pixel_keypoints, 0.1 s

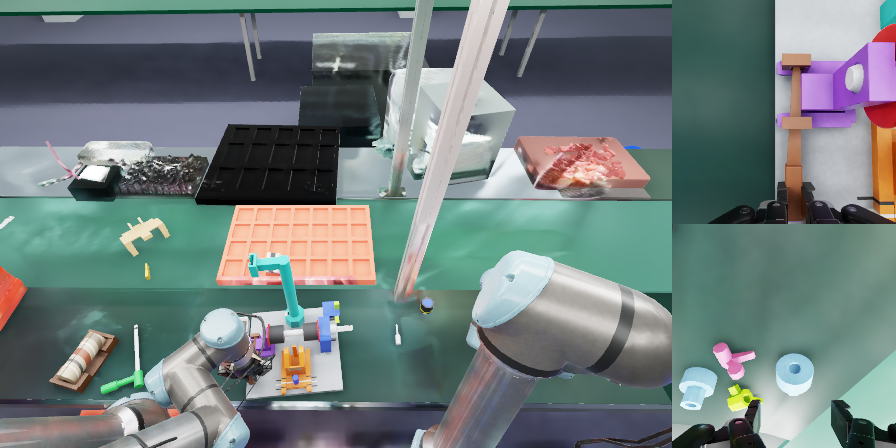R 572 237 1018, 67 33 67, -30 -70 65, 61. L -219 394 928, 1 64 77, 100 -8 5, 14. Camera 974, 0 -68 -73

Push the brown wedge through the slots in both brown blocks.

R686612500708641503692609498 L406701502419725502412726502
